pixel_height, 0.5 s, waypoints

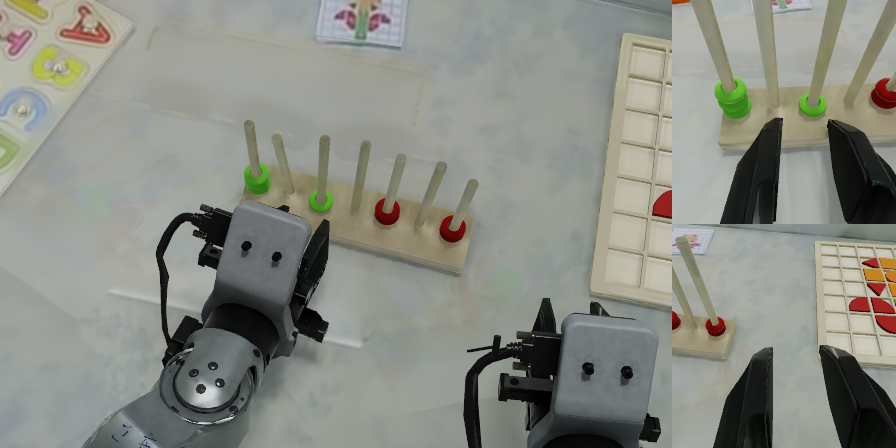R 152 623 170, 11 42 90, 99 0 -12, 25. L -25 686 256, 34 41 85, 93 1 -37, 26. Camera 711, 0 94 35, 100 0 0

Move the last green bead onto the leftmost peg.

R571317088500500500499 L319205020500501499499
